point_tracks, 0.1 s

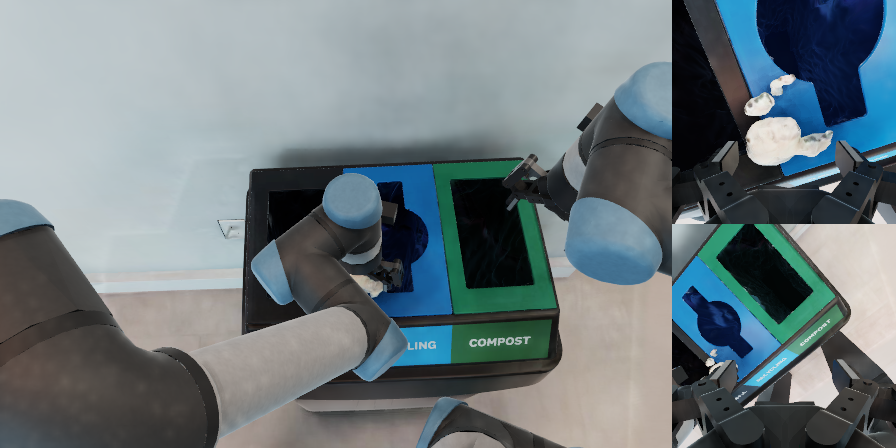R 276 1 777, -6 38 92, 76 61 -21, 85. L 43 96 1016, 7 45 89, 96 21 -18, 85. Camera 1007, -2 -44 -90
0: (582.2, 184.4, 0.666)
1: (509.8, 200.8, 0.788)
2: (575.4, 248.9, 0.766)
10: (357.7, 251.2, 0.909)
11: (389.6, 286.0, 1.006)
12: (331.6, 272.3, 1.026)

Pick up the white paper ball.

0: (574.9, 189.1, 0.676)
1: (501.5, 202.0, 0.795)
2: (563.4, 249.8, 0.779)
10: (358.2, 255.8, 0.921)
11: (389.6, 289.8, 1.019)
12: (332.3, 276.2, 1.038)
